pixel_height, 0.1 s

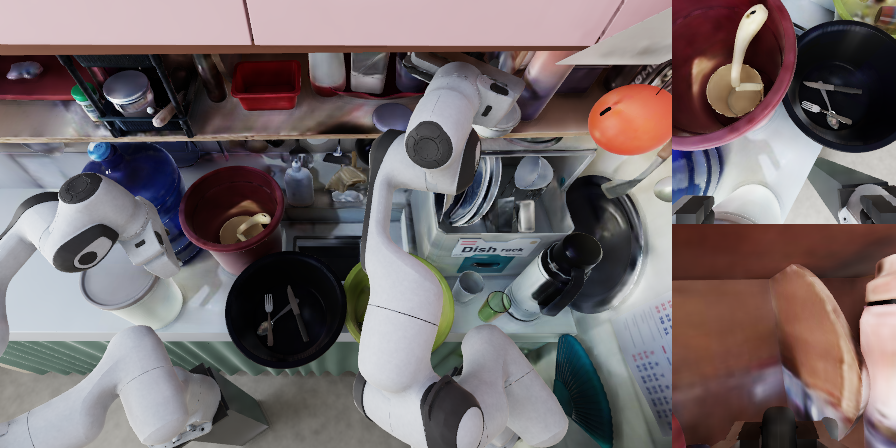R 253 465 630, 43 14 89, 89 13 -44, 16. L -388 827 424, 18 98 10, 50 0 -87, 78. Camera 1233, 0 86 51, 100 0 0

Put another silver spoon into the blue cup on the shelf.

R473057768500500500512 L170247406500500500501
